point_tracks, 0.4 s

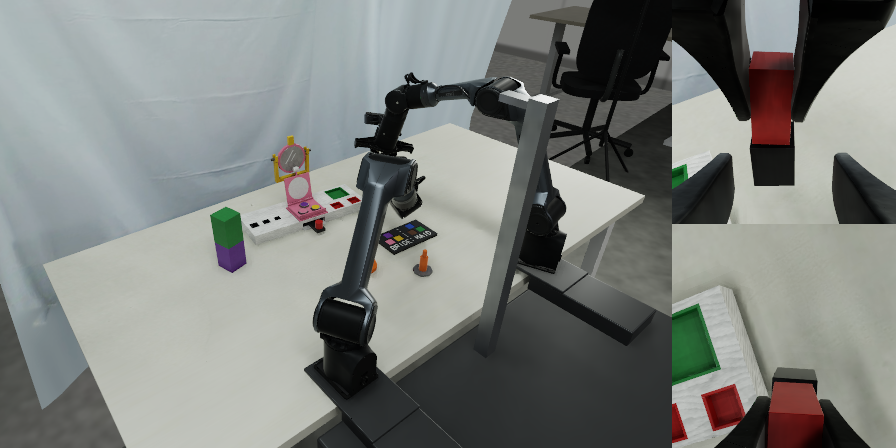R 115 -166 1358, -21 66 72, 97 6 23, 19. L 124 -125 1340, -19 -33 93, 98 3 21, 46. Camera 722, 0 -84 -54
0: (389.5, 130.9, 1.272)
1: (370.4, 164.3, 1.354)
2: (383.6, 165.6, 1.363)
10: (393.4, 190.6, 1.229)
11: (391.8, 179.6, 1.347)
12: (369.2, 178.4, 1.334)

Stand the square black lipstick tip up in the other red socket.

0: (389.5, 130.8, 1.272)
1: (372.5, 164.4, 1.355)
2: (381.5, 165.2, 1.361)
10: (387.8, 187.5, 1.255)
11: (387.3, 177.3, 1.373)
12: (364.7, 176.3, 1.360)
